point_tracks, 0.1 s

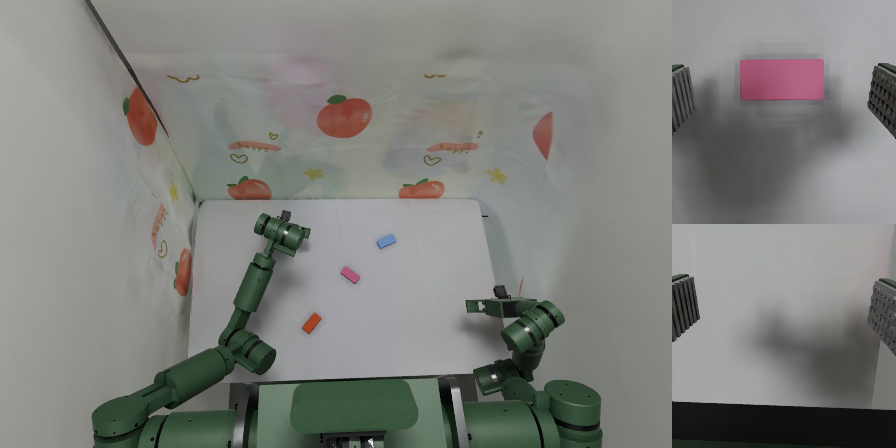R 431 231 1156, -4 13 99, 100 -5 5, 85. L -151 17 1333, 10 5 99, 97 22 -11, 85. Camera 1271, 0 -43 -90
0: (501.4, 305.8, 1.037)
1: (465.1, 303.8, 1.153)
2: (500.3, 301.6, 1.158)
10: (283.2, 227.7, 1.214)
11: (306.4, 232.7, 1.328)
12: (276.7, 225.6, 1.339)

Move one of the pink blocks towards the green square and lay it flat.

10: (283.6, 229.1, 1.223)
11: (305.2, 233.6, 1.337)
12: (278.6, 227.2, 1.348)
